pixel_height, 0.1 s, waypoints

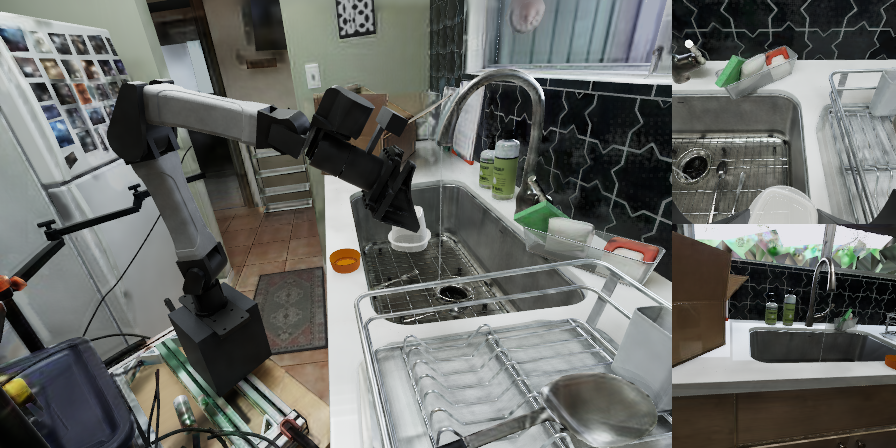R 92 253 511, 84 54 2, 3 0 -100, 54. Camera 687, -6 43 90, 99 13 0

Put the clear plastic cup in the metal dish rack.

R422218451500493498493
